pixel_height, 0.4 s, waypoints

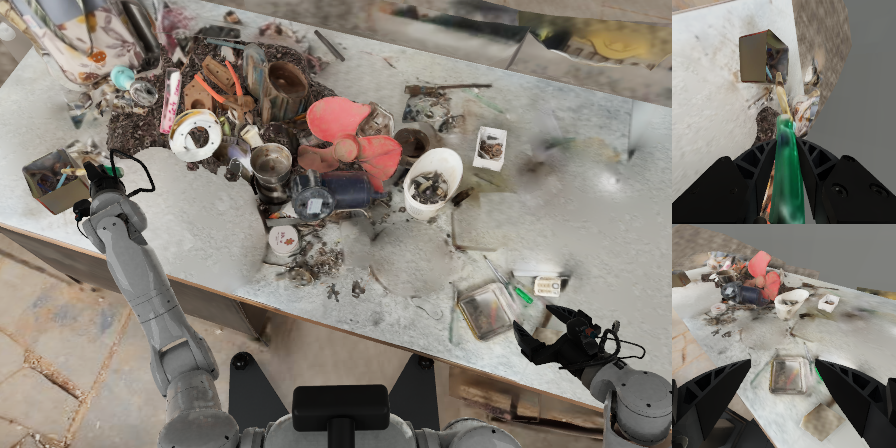R 413 985 253, -35 58 74, 91 2 41, 80. L -546 1001 613, -45 47 76, -32 -88 35, 28. Camera 1219, 0 90 43, 100 -1 0

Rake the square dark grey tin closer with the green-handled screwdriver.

L071155270526480456472
